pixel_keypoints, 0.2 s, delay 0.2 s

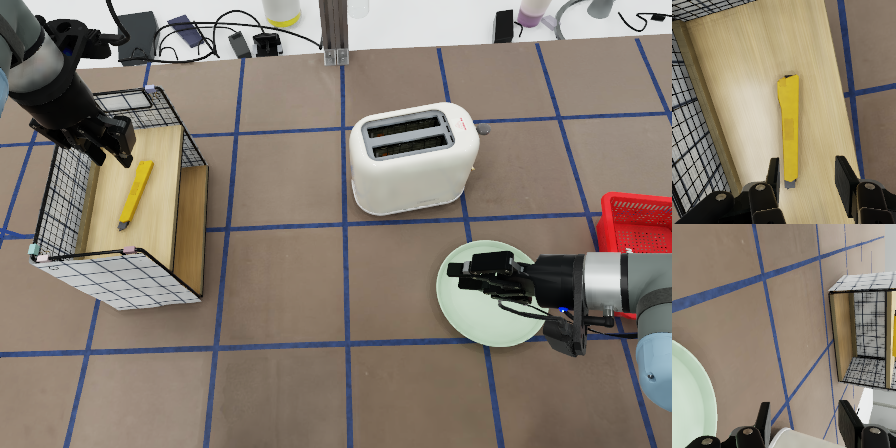R 192 82 678, -81 2 59, -53 -47 -70, 50. L -340 -101 665, 6 43 90, 99 11 -12, 42. Camera 799, -6 -43 -90

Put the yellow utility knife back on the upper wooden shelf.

R706585500 L222301456295389463253384464
